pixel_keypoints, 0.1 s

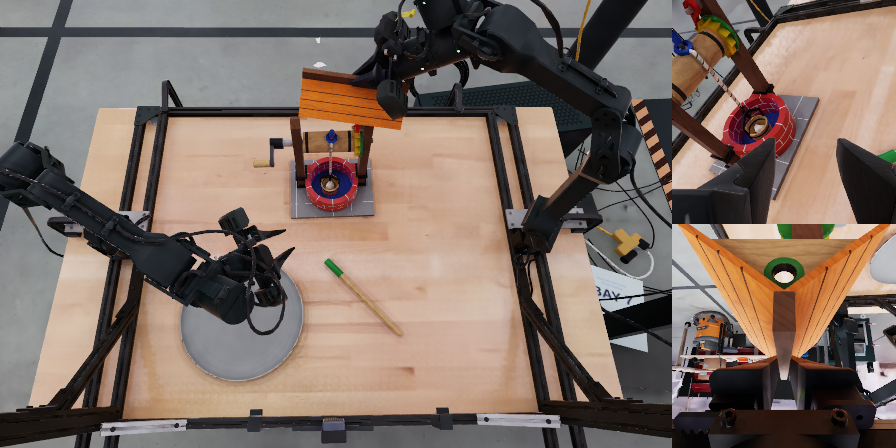R 38 -252 730, -82 12 56, -10 93 -35, 9. L -96 33 772, 68 -38 63, 43 90 9, 33. Camera 933, 2 -36 -93

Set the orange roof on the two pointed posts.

R562258499503297500503311504 L394571500456548500441506500
